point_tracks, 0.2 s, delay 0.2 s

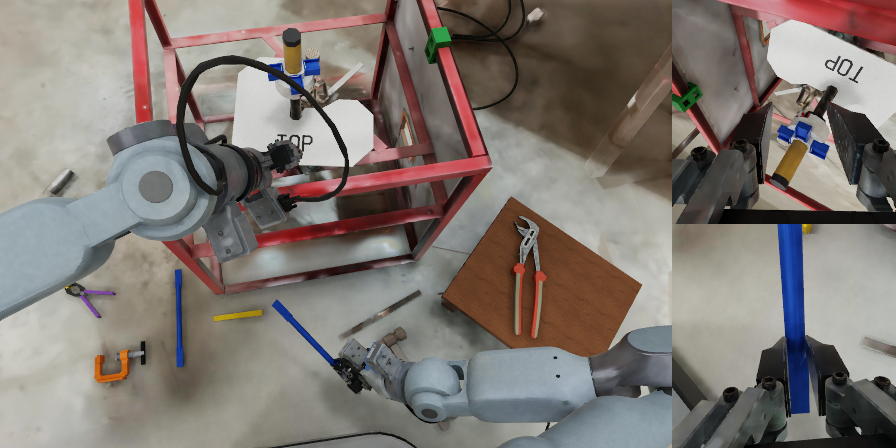R -2 313 1030, -57 10 82, 55 -69 47, 13. L -71 -100 693, 30 -24 92, -89 29 36, 36. Camera 1297, 5 -33 -94
0: (368.6, 372.2, 0.932)
1: (331.1, 369.8, 1.023)
2: (339.2, 357.5, 1.038)
10: (251.6, 167.5, 0.582)
11: (273.2, 163.7, 0.703)
12: (304.6, 150.9, 0.683)

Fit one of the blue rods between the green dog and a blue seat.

0: (392.1, 345.3, 0.873)
1: (348.3, 343.4, 0.960)
2: (352.3, 334.9, 0.969)
10: (272.7, 225.3, 0.584)
11: (294.1, 225.7, 0.706)
12: (322.0, 206.5, 0.689)
